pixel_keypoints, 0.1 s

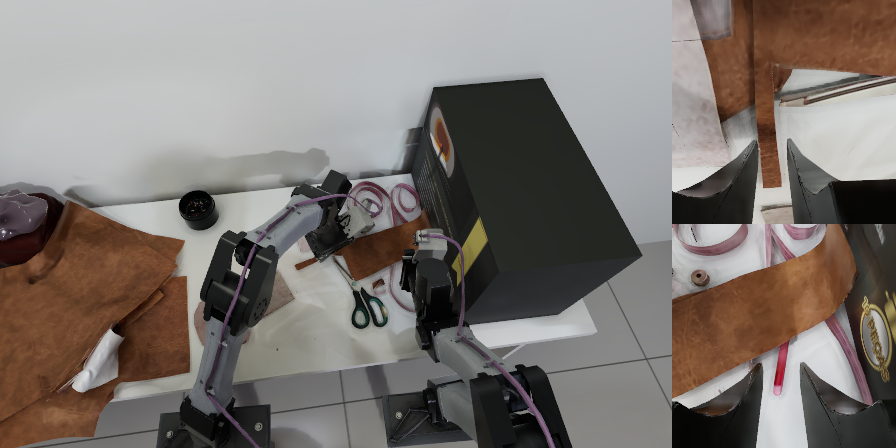R 176 87 959, -3 -59 81, 100 0 4, 26. L -35 75 1031, 19 43 89, 43 78 -46, 21. Camera 948, -1 -51 -86

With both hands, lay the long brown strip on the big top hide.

R585613503568557504584557503 L473519506485554510483544501
